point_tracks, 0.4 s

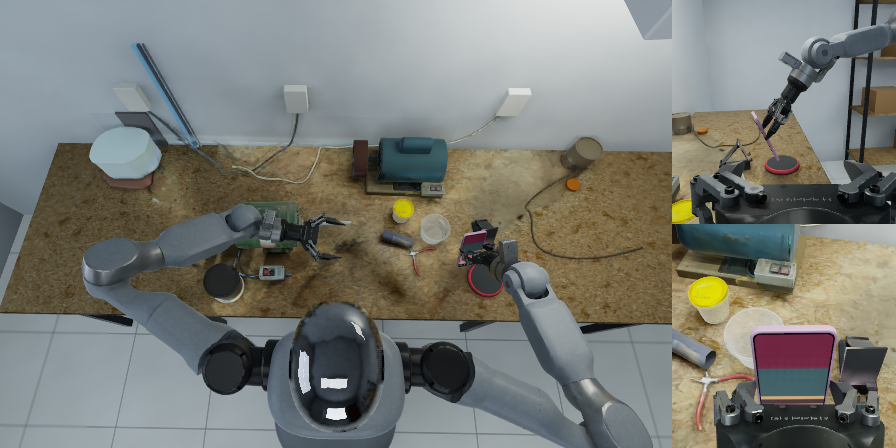R 447 78 1230, -10 -23 97, 99 -15 7, 76. L 23 50 1103, 98 17 11, -12 92 -38, 101. Camera 1336, 0 -38 -92
0: (490.0, 259.3, 1.114)
1: (457.7, 249.9, 1.227)
2: (485.7, 245.4, 1.234)
10: (303.7, 234.0, 1.089)
11: (341.5, 260.6, 1.080)
12: (346.1, 222.1, 1.126)

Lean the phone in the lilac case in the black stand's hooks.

0: (490.5, 259.2, 1.114)
1: (460.1, 249.6, 1.228)
2: (484.5, 245.7, 1.233)
10: (303.7, 234.0, 1.086)
11: (341.6, 260.8, 1.077)
12: (346.3, 222.1, 1.123)
